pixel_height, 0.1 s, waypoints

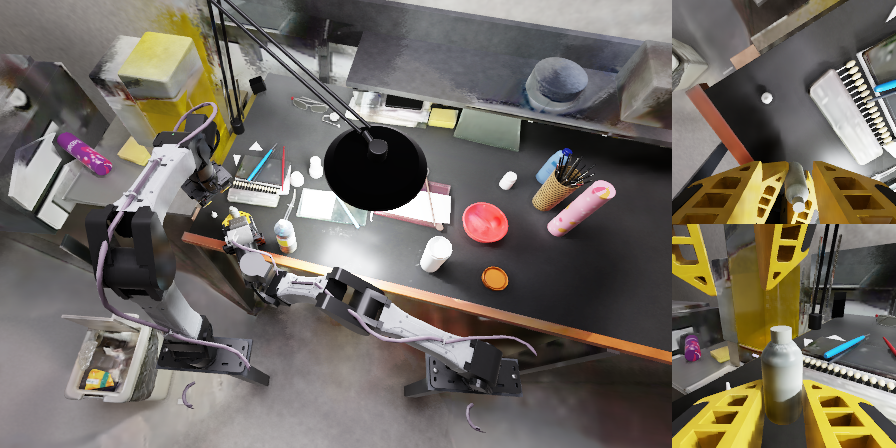R -262 848 459, -36 -12 92, 93 -1 36, 21. L -307 779 488, -11 98 18, 69 -5 72, 32. Camera 908, 0 89 46, 100 0 0

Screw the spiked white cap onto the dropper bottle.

R236217061500500500484 L210202062482446483501
